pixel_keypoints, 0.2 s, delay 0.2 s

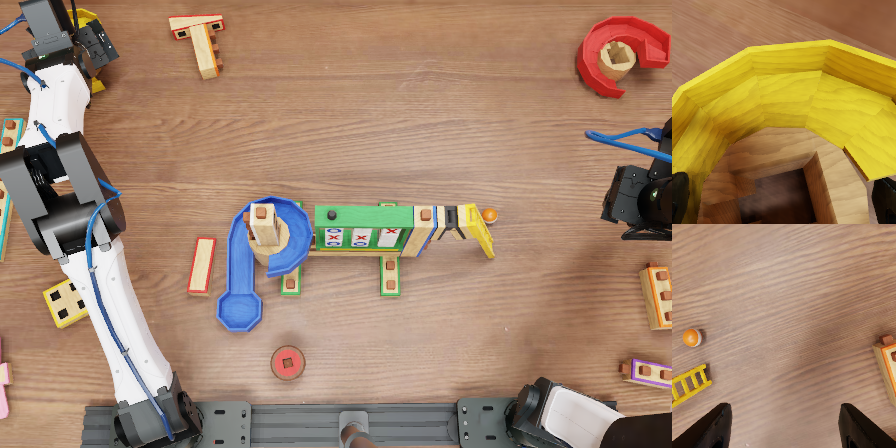R 383 -23 739, 8 3 100, 95 30 -8, 52. L -463 -304 997, -37 -37 85, 86 -48 16, 87. Camera 910, 2 -31 -95

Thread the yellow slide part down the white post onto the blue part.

R839464500 L236255500256231497221255503
